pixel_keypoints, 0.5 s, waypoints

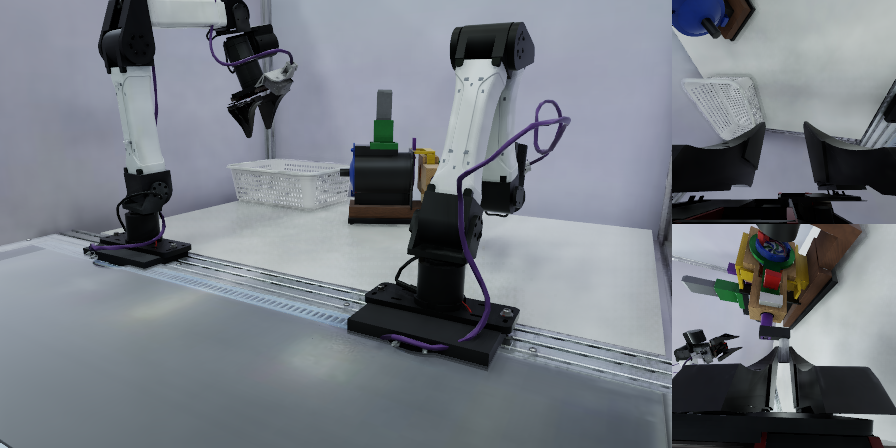R 230 -59 1039, -28 -12 95, 30 93 21, 16. L -180 -228 1130, 35 90 27, -59 44 -67, 61. Camera 284, 0 -97 -23

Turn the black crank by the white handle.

R626462500595446500598465499 L404282500411365498437348502
